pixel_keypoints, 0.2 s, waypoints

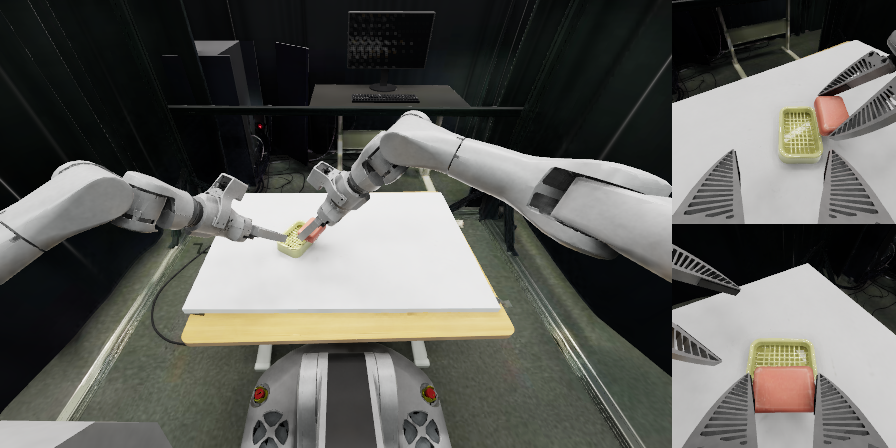R -71 9 778, -49 41 77, 51 -57 64, 82. L -193 16 743, 35 16 92, 86 35 -39, 116. Base. Camera 604, 0 -75 -66

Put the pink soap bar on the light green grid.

R493476502464520506483492499 L400498500451523498411495502 B500500500
